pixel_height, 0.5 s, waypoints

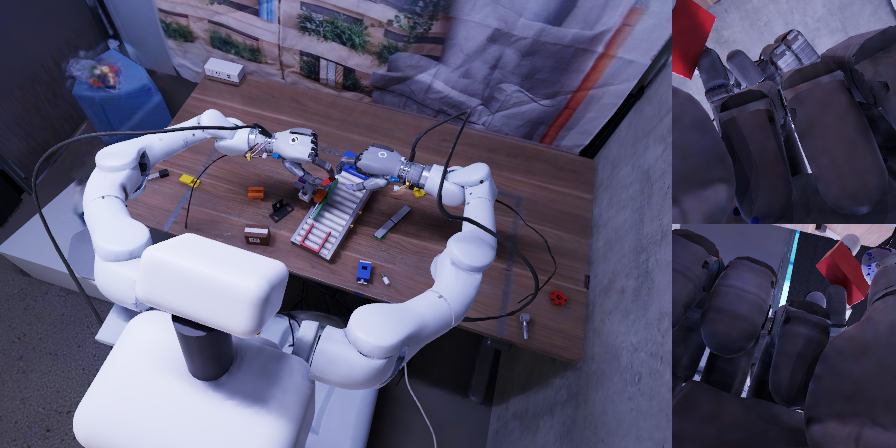R 21 982 730, -64 76 11, 49 52 -70, 32, tips -51 -144 239, -48 -185 240, -19 -135 144, 4 -133 146, 21 -137 140. L -29 990 737, 63 78 3, 78 -63 8, 21, tips -79 151 215, -79 183 216, -35 142 113, -14 142 110, 7 145 107. Camera 1221, 0 86 51, 100 0 0

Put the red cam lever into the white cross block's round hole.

R336176231501500498497t501499500i501502500m500500500 L327178232500500500479t500500500m500500500
